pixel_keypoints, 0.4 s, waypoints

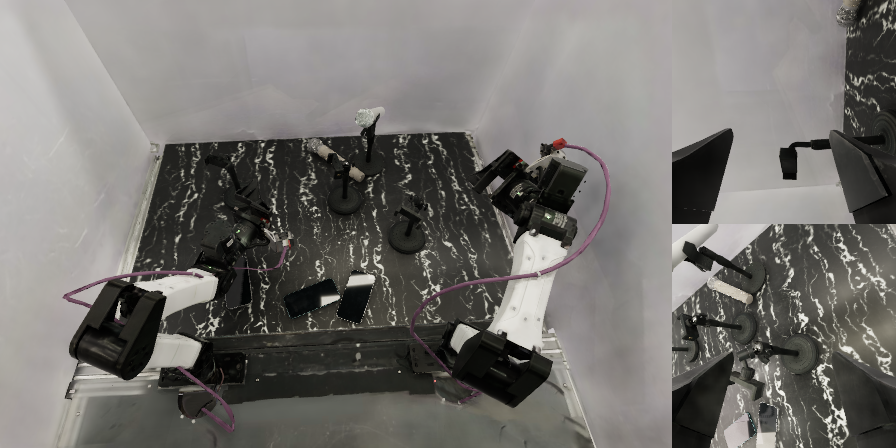R 342 -83 798, -8 -50 86, 81 47 35, 91. L -201 -72 900, 46 -72 52, -8 54 84, 89. Camera 928, 0 -53 -85

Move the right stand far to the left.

R675482492631426491664461493 L421518493448486497446445489
